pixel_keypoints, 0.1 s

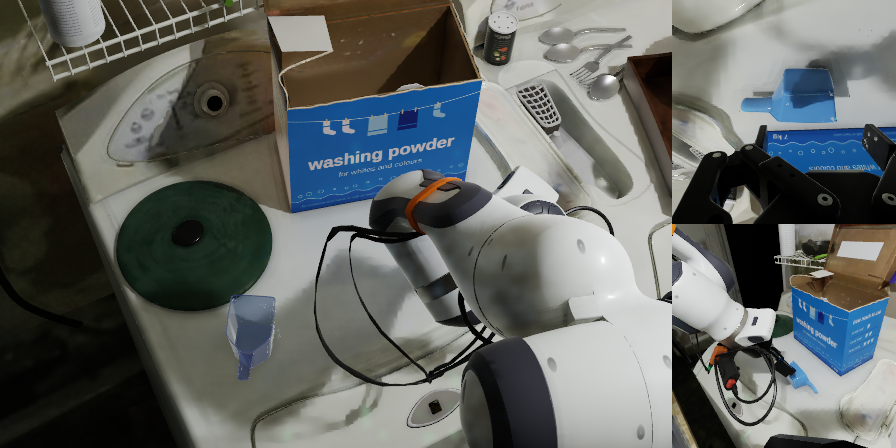R 179 20 1312, -10 4 99, -98 14 -11, 87. Camera 1193, 0 -57 -82

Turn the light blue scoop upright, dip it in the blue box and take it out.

R646515502659512502590527503
